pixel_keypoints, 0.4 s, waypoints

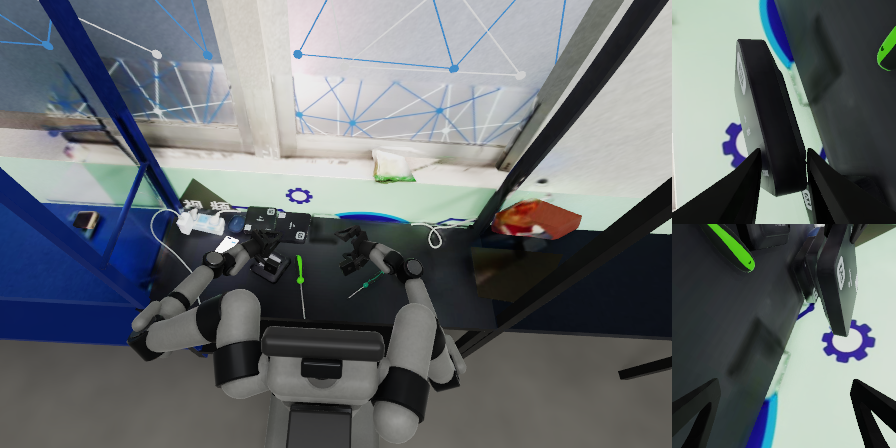R 20 67 1231, -75 -14 65, -29 -81 -51, 89. L -193 46 1248, 70 -31 65, -30 69 66, 31. Camera 1221, 2 -52 -85

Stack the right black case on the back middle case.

R506546500484564497481513526 L387538499411516504411506516
